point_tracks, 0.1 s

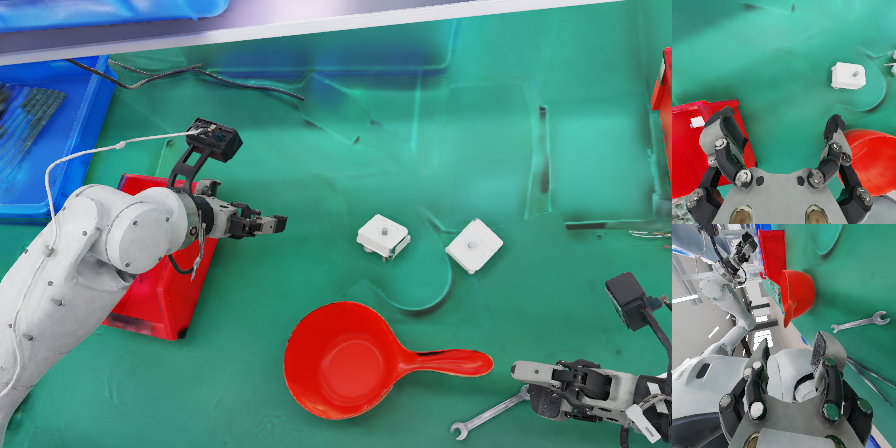R 214 173 672, -79 -5 61, 52 47 71, 60. L -125 -20 873, 47 -10 87, 85 30 -43, 111. Camera 857, -30 -41 -86
0: (647.1, 404.8, 0.598)
1: (517.2, 368.7, 0.643)
2: (538.2, 389.0, 0.700)
10: (193.4, 218.0, 0.768)
11: (286.7, 224.0, 0.845)
12: (215.4, 197.5, 0.901)

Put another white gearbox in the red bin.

0: (647.4, 404.8, 0.598)
1: (517.5, 368.7, 0.643)
2: (538.5, 389.0, 0.700)
10: (246.9, 227.6, 0.765)
11: (336.4, 239.7, 0.839)
12: (265.0, 205.6, 0.898)
